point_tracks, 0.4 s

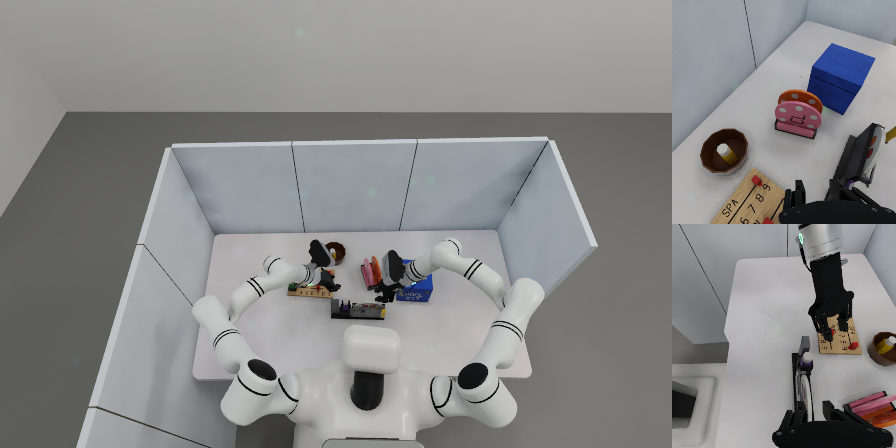R 138 231 1280, -48 49 73, 3 -82 57, 25. L -5 201 1370, 48 24 84, 52 70 -49, 36. Camera 1381, -2 -57 -82
0: (400.6, 280.7, 1.193)
1: (378.5, 301.2, 1.268)
2: (378.1, 288.5, 1.293)
10: (316.6, 277.5, 1.268)
11: (338.7, 288.1, 1.356)
12: (330.4, 275.7, 1.383)

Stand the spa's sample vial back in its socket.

0: (400.6, 280.7, 1.193)
1: (378.5, 301.3, 1.267)
2: (378.1, 288.3, 1.293)
10: (317.9, 280.1, 1.259)
11: (340.2, 296.6, 1.333)
12: (336.1, 281.8, 1.365)
